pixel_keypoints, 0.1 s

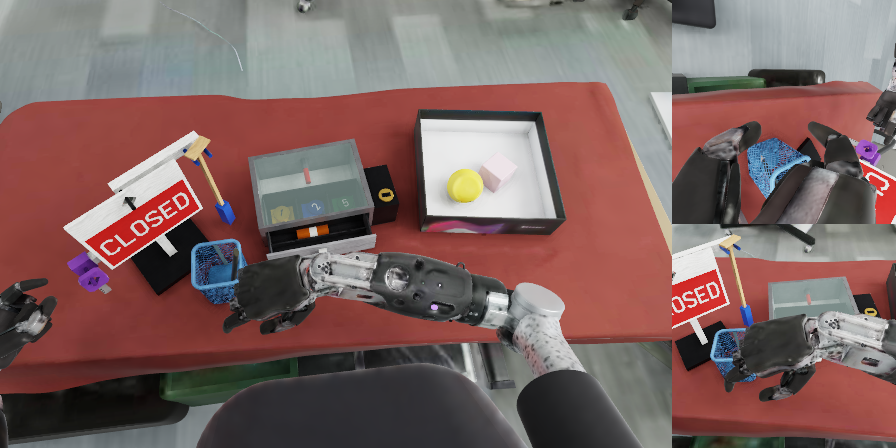R -127 149 627, -57 51 64, -80 -17 -58, 46, tips 19 5 142, 22 74 146, 4 36 88, -12 31 84, -31 31 83. L -435 102 654, 72 -70 2, -60 -61 52, 27, tips 14 19 140, 13 70 146, 15 37 84, 30 31 80, 47 27 75. Camera 766, -1 -46 -89

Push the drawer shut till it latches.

R454603500434655503388653497t500500500i500500500 L153654461215553474224591468
